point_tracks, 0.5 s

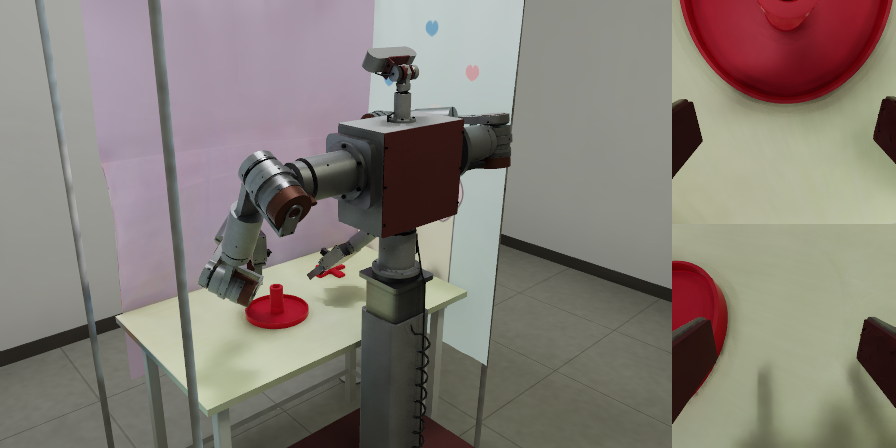R -68 169 2036, -73 57 38, 39 -11 91, 70. L -255 161 1853, 0 94 34, 39 31 -86, 83. Camera 935, 0 -94 -34
0: (341.7, 253.9, 1.991)
1: (310.5, 275.5, 1.995)
2: (321.6, 270.8, 2.078)
10: (252.8, 239.9, 1.812)
11: (259.3, 282.1, 1.808)
12: (250.4, 269.2, 1.897)

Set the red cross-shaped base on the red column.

0: (362.9, 243.6, 2.040)
1: (333.2, 259.6, 2.090)
2: (349.9, 253.3, 2.154)
10: (252.8, 239.9, 1.812)
11: (259.4, 282.1, 1.808)
12: (250.4, 269.2, 1.897)
